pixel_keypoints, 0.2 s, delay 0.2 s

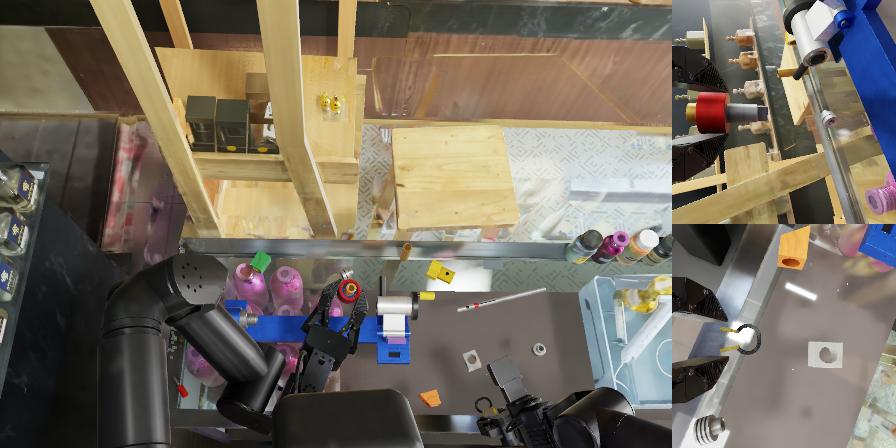R 326 404 1264, -8 25 97, 92 -34 17, 36. L 25 132 1196, 33 -69 65, -90 -44 0, 43. Camera 1342, 2 -39 -92

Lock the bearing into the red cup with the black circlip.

R677795502651793504660787500 L492674500508597500517603500
